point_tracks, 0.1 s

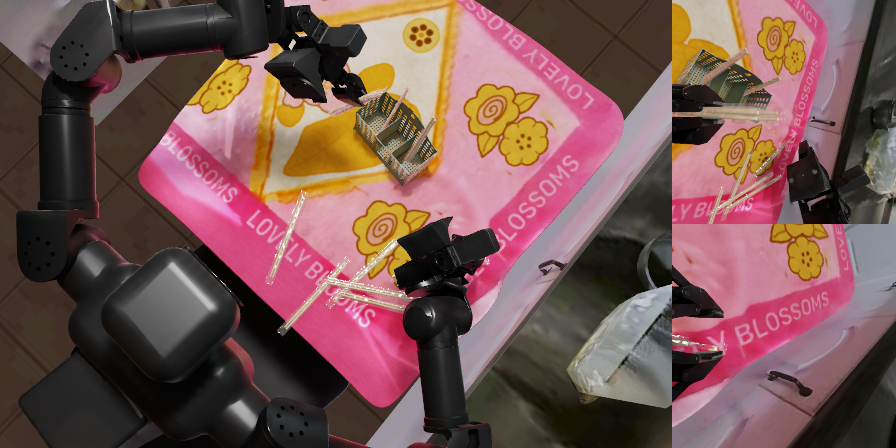R 288 59 1367, 62 -12 78, 39 91 -17, 33. L 41 -243 1251, 60 49 63, -45 86 -24, 10. Camera 1473, 0 -17 -99
0: (445.1, 261.3, 1.274)
1: (467.7, 240.5, 1.371)
2: (478.3, 263.3, 1.362)
10: (319.0, 57.1, 1.175)
11: (353.8, 104.2, 1.247)
12: (360.8, 91.3, 1.255)

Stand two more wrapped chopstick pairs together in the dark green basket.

0: (447.7, 260.9, 1.276)
1: (468.3, 242.2, 1.377)
2: (478.3, 265.6, 1.368)
10: (317.2, 59.5, 1.173)
11: (358.9, 98.7, 1.245)
12: (362.1, 89.7, 1.250)
